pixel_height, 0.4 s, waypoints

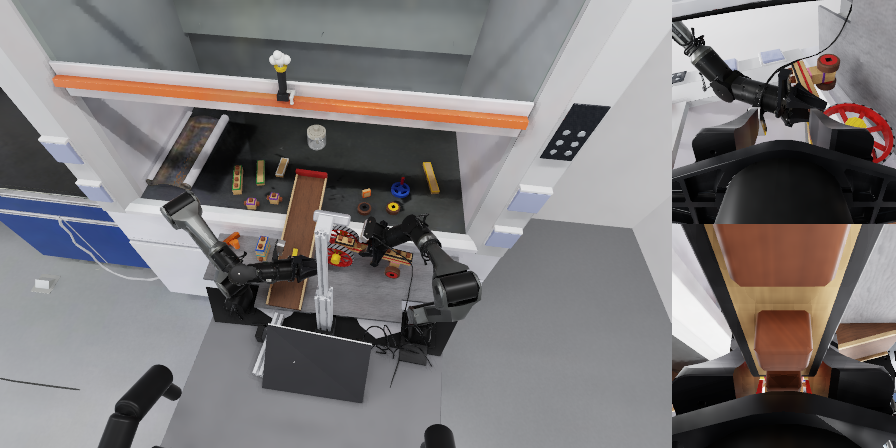R 100 1038 636, -59 79 16, -26 0 -97, 31. L -48 949 518, 96 18 20, -21 97 14, 49. Camera 1108, 1 82 58, 100 -1 0

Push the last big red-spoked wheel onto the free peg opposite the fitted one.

R365256046494499498484 L318267158500500500501
